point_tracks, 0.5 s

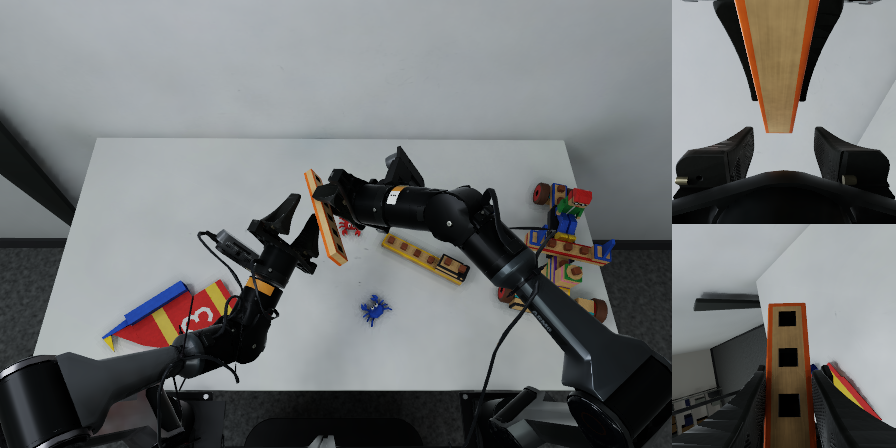R -12 -39 663, -73 -12 68, 55 50 67, 31. L -54 -21 689, 41 -85 33, 55 52 66, 53. Camera 884, 1 -42 -91
0: (390.4, 205.7, 0.581)
1: (319.3, 190.2, 0.646)
2: (337.2, 207.6, 0.680)
10: (269.6, 276.5, 0.650)
11: (316.1, 222.7, 0.713)
12: (289.7, 198.9, 0.666)

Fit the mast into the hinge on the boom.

0: (392.3, 205.5, 0.578)
1: (322.8, 191.4, 0.646)
2: (335.7, 204.2, 0.671)
10: (270.1, 275.1, 0.649)
11: (317.1, 220.6, 0.709)
12: (290.4, 197.2, 0.661)
